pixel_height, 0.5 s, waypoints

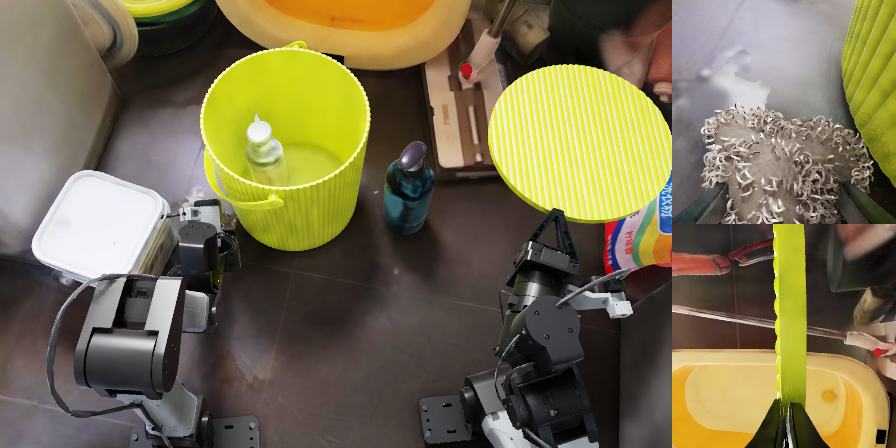R 285 711 329, 35 -2 94, 2 100 1, 5. L -221 1015 446, -7 59 80, 100 -1 9, 47. Camera 1032, 0 91 41, 100 0 0

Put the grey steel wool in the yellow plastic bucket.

R556220321500500500495 L214258067501499500456
